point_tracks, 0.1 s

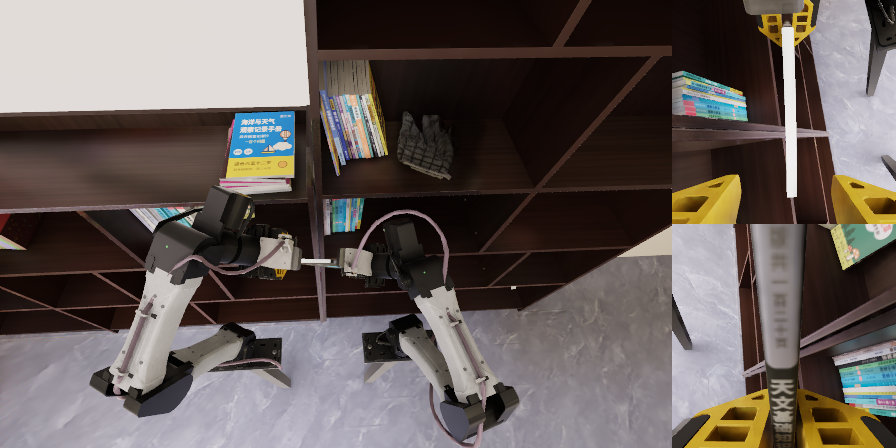R 38 102 792, -67 8 74, 7 -98 17, 8. L -112 67 675, 57 18 80, -9 98 -17, 45. Camera 1056, 1 -52 -86
0: (389.5, 265.6, 0.703)
1: (351.0, 270.6, 0.790)
2: (351.7, 259.3, 0.794)
10: (237.4, 248.6, 0.579)
11: (281.6, 270.7, 0.670)
12: (285.0, 240.4, 0.681)

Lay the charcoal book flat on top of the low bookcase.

0: (389.5, 265.6, 0.703)
1: (351.1, 268.9, 0.790)
2: (351.6, 260.9, 0.794)
10: (238.8, 249.0, 0.582)
11: (282.6, 271.0, 0.673)
12: (285.8, 241.2, 0.684)
